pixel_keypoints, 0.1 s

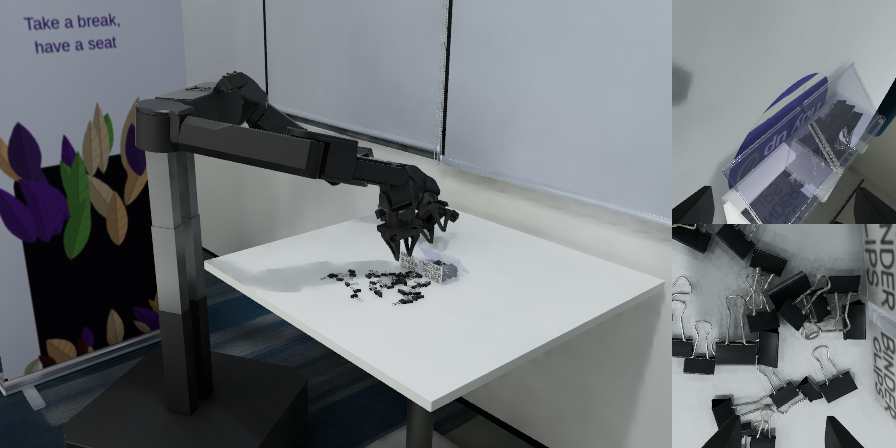R 175 80 1869, 15 90 42, 88 -31 36, 35. L 293 30 2087, 13 81 -57, 50 -56 -67, 60. Camera 802, 0 -94 -34

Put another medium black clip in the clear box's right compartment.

R559485501553552499573542500 L591467500609503499591527501
